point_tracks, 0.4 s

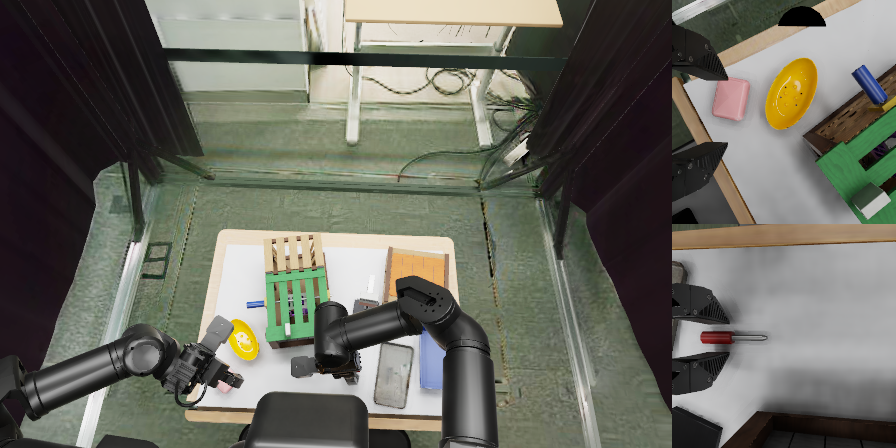R 50 414 1224, 21 44 87, -8 -88 46, 33. L -288 378 1107, 2 37 93, 86 47 -21, 72. Camera 1292, 0 -47 -88
0: (345.4, 362.6, 1.119)
1: (354.4, 378.9, 1.212)
2: (352.5, 359.5, 1.237)
10: (210.8, 368.0, 0.995)
11: (239.0, 380.4, 1.097)
12: (210.2, 361.0, 1.117)

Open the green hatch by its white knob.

0: (347.0, 359.4, 1.082)
1: (355.8, 377.0, 1.174)
2: (353.8, 356.5, 1.200)
10: (220.5, 367.6, 0.941)
11: (245.9, 367.8, 1.054)
12: (224.1, 359.3, 1.060)
